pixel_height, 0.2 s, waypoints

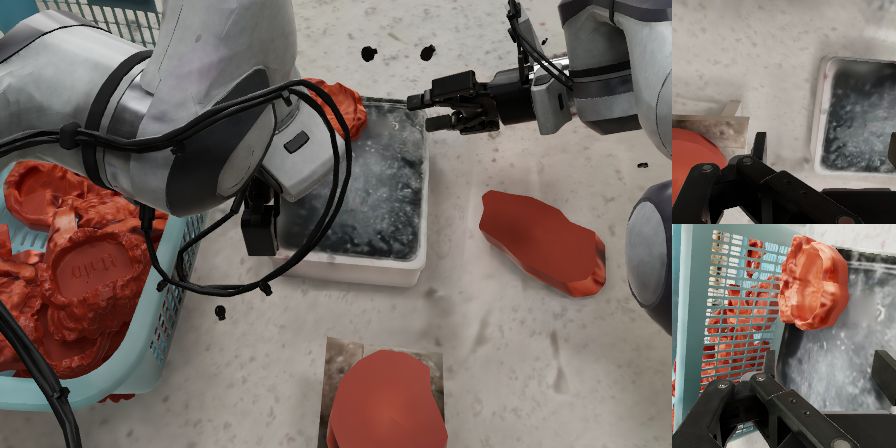R 122 793 593, -89 44 11, 45 88 15, 72. L -69 635 350, 1 100 3, 4 -3 100, 87. Camera 954, 0 89 46, 100 0 0

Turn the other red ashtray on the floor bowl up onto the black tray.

R455128138526459496506 L349210278498478497499
